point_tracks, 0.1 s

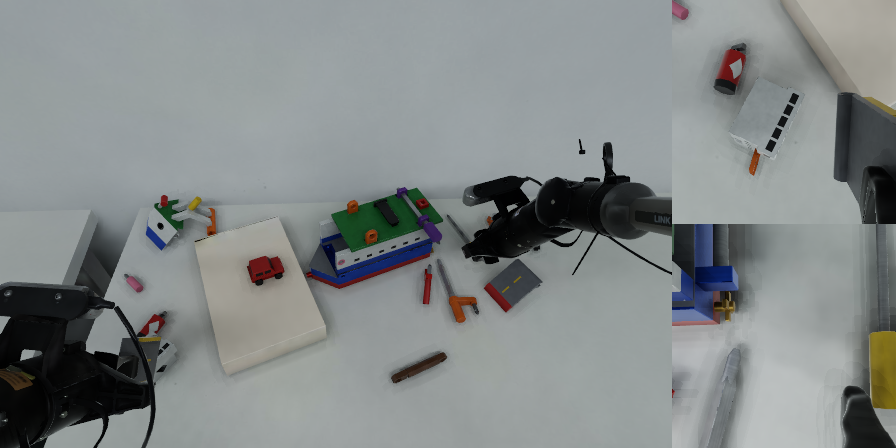R 254 45 710, -13 32 94, 94 -26 22, 30. L -220 148 432, 10 10 99, 99 7 -11, 4. Camera 585, -3 -68 -73
0: (524.7, 228.6, 0.597)
1: (472.6, 254.2, 0.704)
2: (497.7, 246.3, 0.715)
10: (26.6, 405.4, 0.313)
11: (134.4, 368.5, 0.431)
12: (112.6, 365.9, 0.433)

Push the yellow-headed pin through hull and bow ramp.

0: (519.6, 227.9, 0.606)
1: (468.7, 251.7, 0.714)
2: (493.2, 244.1, 0.725)
10: (26.5, 405.4, 0.313)
11: (132.4, 368.3, 0.431)
12: (114.3, 366.1, 0.433)
